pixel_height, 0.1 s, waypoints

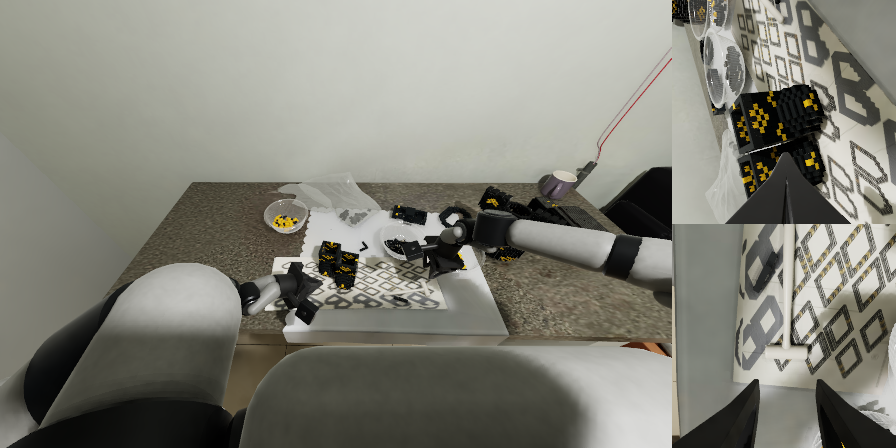R 259 562 372, -14 99 -2, -13 0 99, 35. L -51 569 339, 73 55 40, -41 82 -39, 0. Base. Camera 676, 0 71 70, 100 1 0

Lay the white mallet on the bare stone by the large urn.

R429272107502501501501 L319282109500500500500 B500500500
